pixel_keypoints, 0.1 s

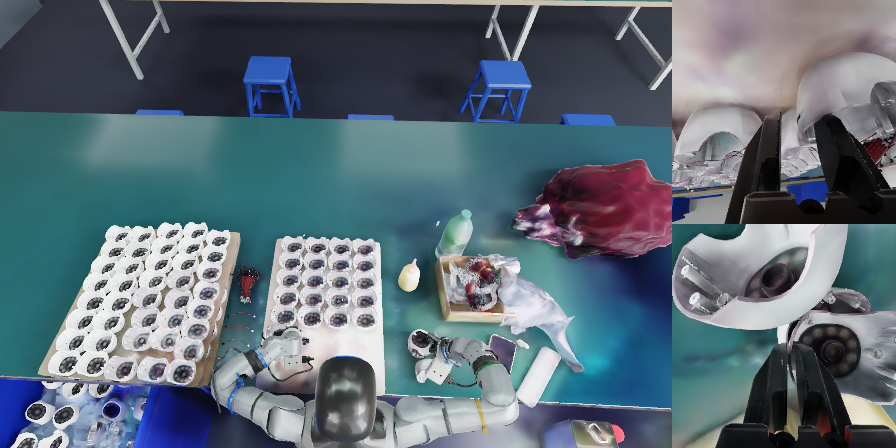R 285 373 1123, -21 32 92, -85 -53 -1, 5. L -136 335 1175, -11 8 99, -99 3 -11, 22. Camera 1184, -1 -57 -82

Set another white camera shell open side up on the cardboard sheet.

R616686499598689499593685499 L456674497448663497465661498
